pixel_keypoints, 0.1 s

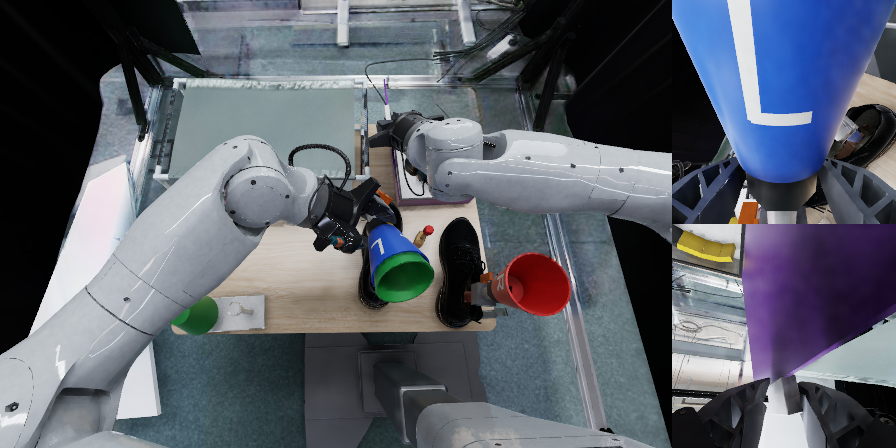R 111 -224 649, -24 -51 82, -95 31 -8, 23. L 78 11 546, 71 27 65, -61 69 38, 45. Camera 792, 0 -32 -95

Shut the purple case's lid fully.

R595355492575334497558339494 L496479500540515484547503516
